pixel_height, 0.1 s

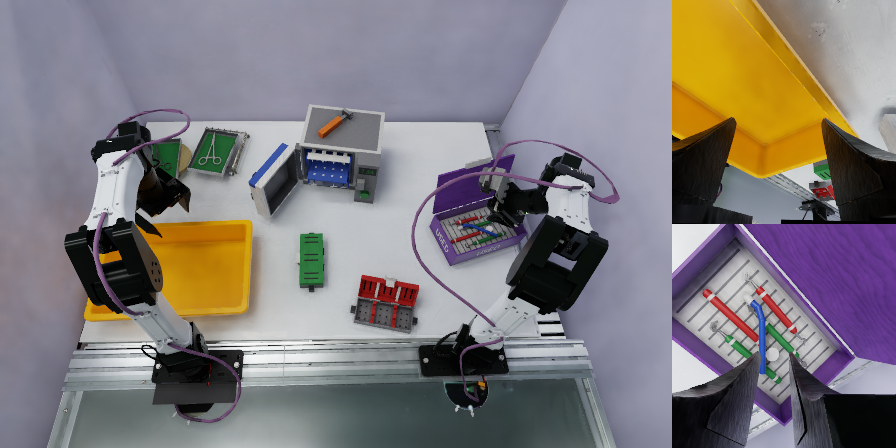R 403 839 512, -51 76 40, 41 -19 89, 25. L -387 811 471, -16 98 8, 57 3 82, 82. Camera 956, 1 87 49, 100 -1 0

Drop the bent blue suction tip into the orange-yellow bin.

R490215108497500501501 L170219145500500500501
